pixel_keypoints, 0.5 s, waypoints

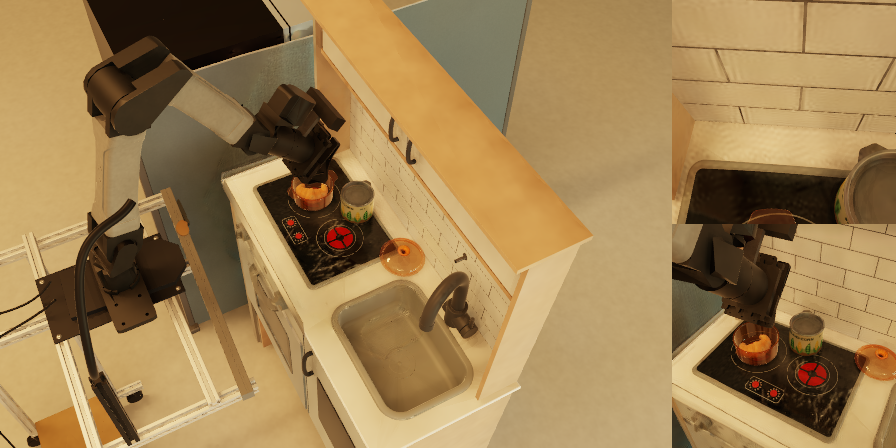R -35 -96 1403, 59 12 79, 53 68 -50, 30. Camera 1139, 0 -60 -80

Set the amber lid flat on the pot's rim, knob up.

R423471459465464459480503449
